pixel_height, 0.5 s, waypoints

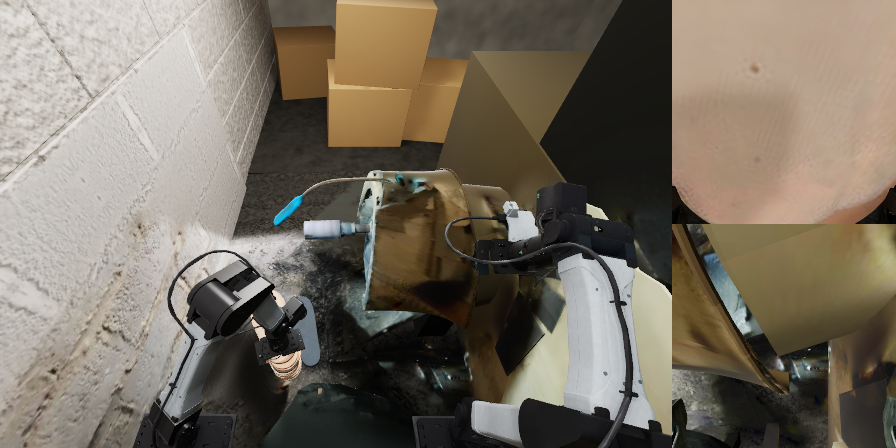R 362 522 355, 1 90 44, 100 0 -3, 98. L -140 978 311, 0 100 -1, 93 1 36, 92. Camera 1170, 2 75 66, 100 -3 0

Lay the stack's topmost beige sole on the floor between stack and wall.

L218357192501523500459
